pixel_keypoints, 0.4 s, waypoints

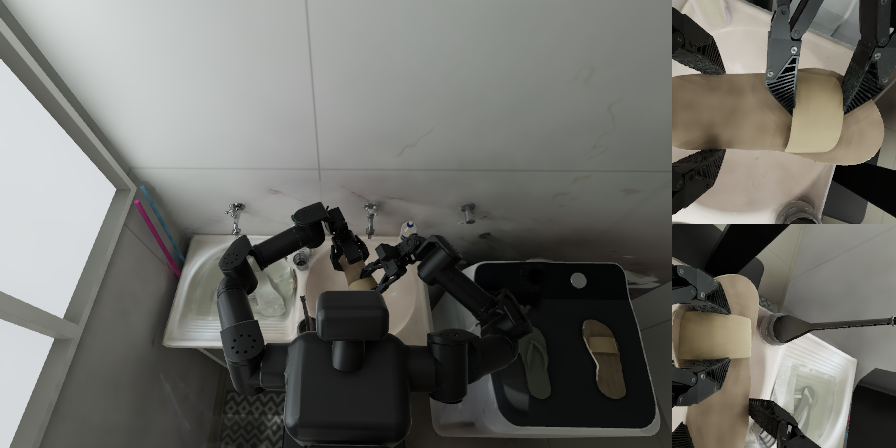R 97 218 1245, -64 60 47, -33 -77 54, 45. L 64 158 1331, 24 67 70, -92 39 -6, 76. Camera 1398, -1 -52 -86

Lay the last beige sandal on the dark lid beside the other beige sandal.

R552566500529597510526590490 L510533500503572500531555500
